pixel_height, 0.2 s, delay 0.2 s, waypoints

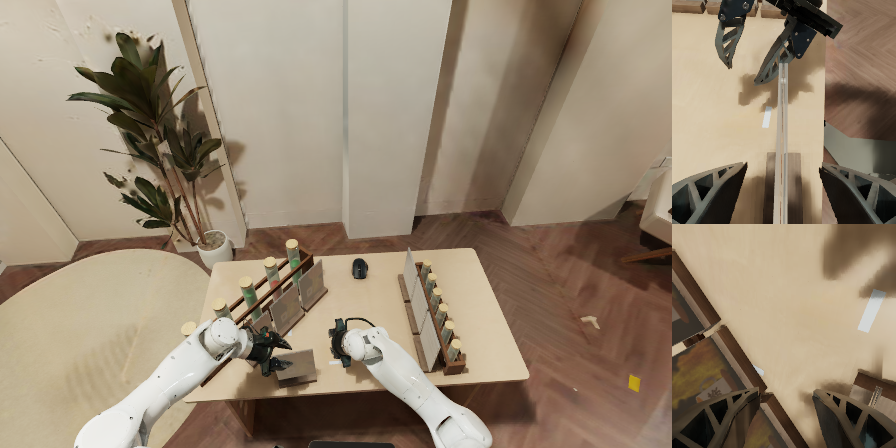R -39 1117 557, -44 79 42, 17 53 -83, 40. L -171 1063 484, 67 73 12, 17 0 -98, 43. Camera 1243, -1 71 71, 100 2 0

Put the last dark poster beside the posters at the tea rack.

R331342126500500500499 L288356176499501500457
